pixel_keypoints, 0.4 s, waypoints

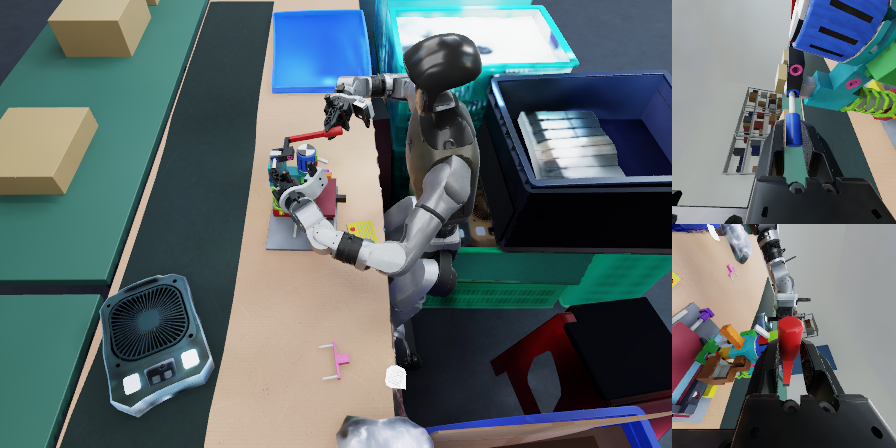R -16 -216 1060, -28 79 -55, -24 -61 -75, 20. L -136 -113 1015, -50 -59 63, 24 60 76, 16. Camera 948, 0 -61 -79

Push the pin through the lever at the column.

R507317500494369493492360507 L465466507443427501440418513
